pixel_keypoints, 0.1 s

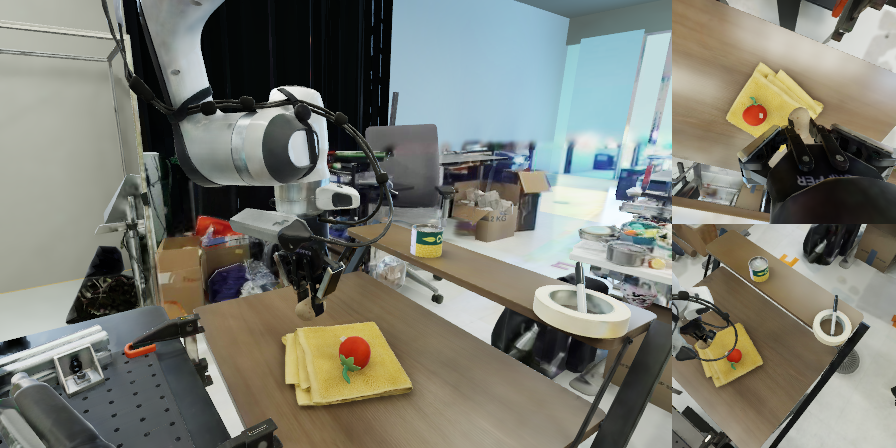R -43 139 642, 4 97 26, -76 -14 64, 29. Camera 391, 0 -97 -25

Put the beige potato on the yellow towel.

R494519515499622528490617499
